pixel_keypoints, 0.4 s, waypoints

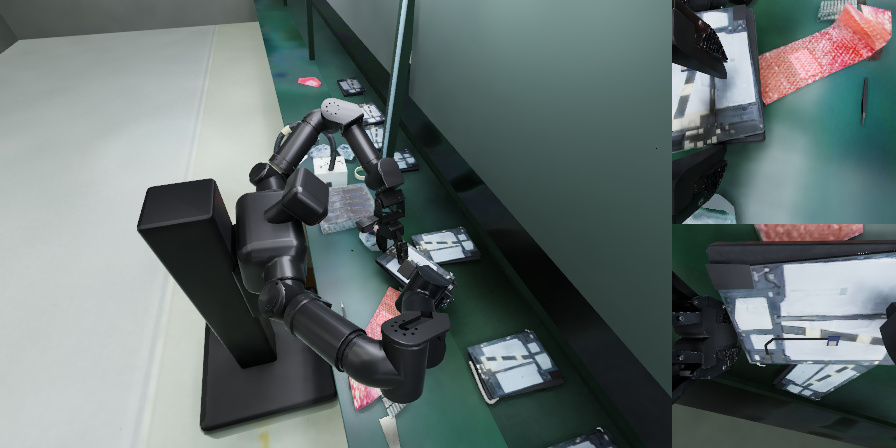R 384 226 1032, 51 16 84, 54 -82 -17, 0. L 209 138 1125, 12 90 43, -46 -33 82, 82. Camera 1019, -1 -66 -75

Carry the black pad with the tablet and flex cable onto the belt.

R635616485636615489640608489 L581528479572561480592580480
